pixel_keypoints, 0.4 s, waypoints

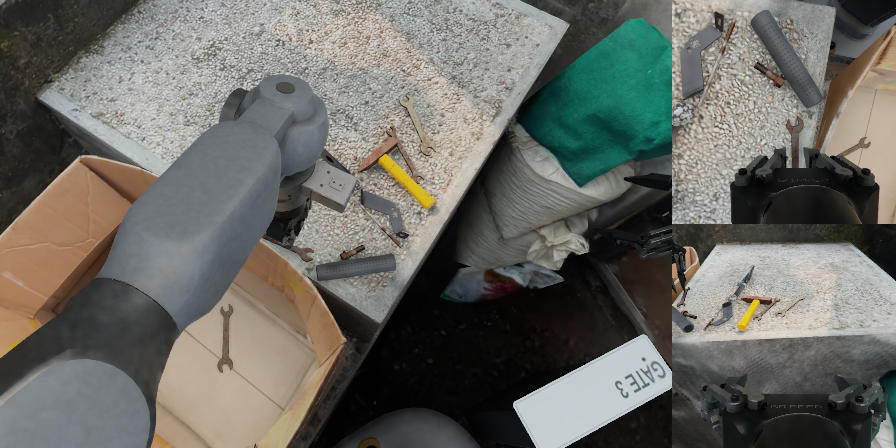R 407 -31 708, -65 -24 72, 61 -73 31, 102. L -69 25 763, -2 41 91, -42 82 -38, 22. Camera 993, 0 -37 -93

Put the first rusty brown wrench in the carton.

L454489538454548534463521531
